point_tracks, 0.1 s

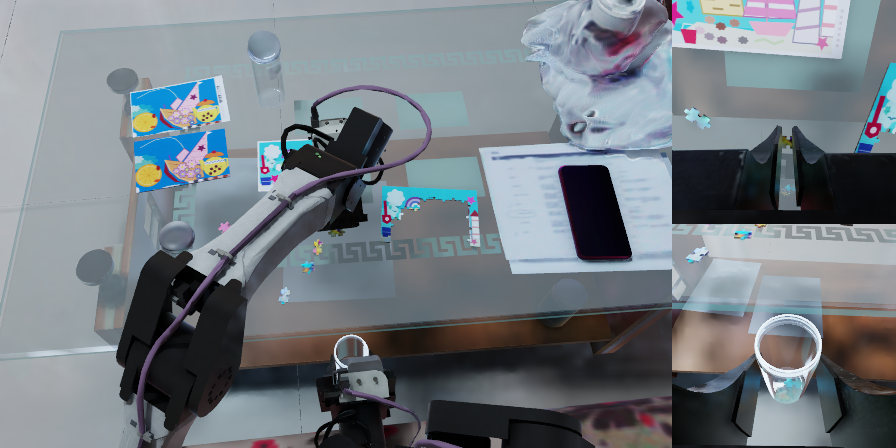R 23 198 843, -10 -80 59, 99 -11 3, 51. L -3 -8 895, -5 -1 100, 99 -11 5, 10. Camera 794, -1 -49 -87
0: (362.4, 443.8, 0.772)
1: (327.8, 362.4, 0.842)
2: (375.8, 356.9, 0.844)
10: (338.4, 218.9, 0.775)
11: (343.7, 217.9, 0.895)
12: (324.6, 220.0, 0.894)

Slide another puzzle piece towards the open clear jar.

0: (362.4, 443.8, 0.772)
1: (331.6, 362.0, 0.842)
2: (372.0, 357.4, 0.844)
10: (342.5, 242.3, 0.762)
11: (347.4, 246.2, 0.882)
12: (327.7, 248.1, 0.880)
